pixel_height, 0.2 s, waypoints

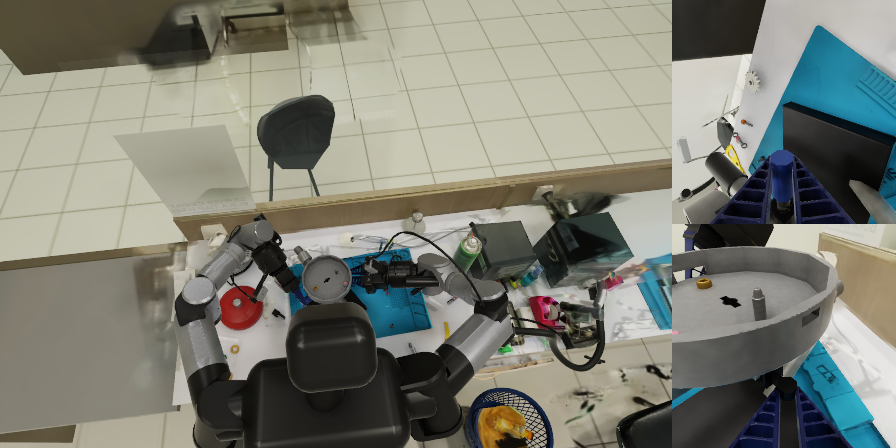R 0 1193 496, -96 27 11, 12 0 99, 14. L -137 1177 399, 45 71 -55, -45 71 55, 18. Camera 1323, -2 86 51, 100 2 0

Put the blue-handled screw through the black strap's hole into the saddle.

R345276129500500500486 L304301145500500500482
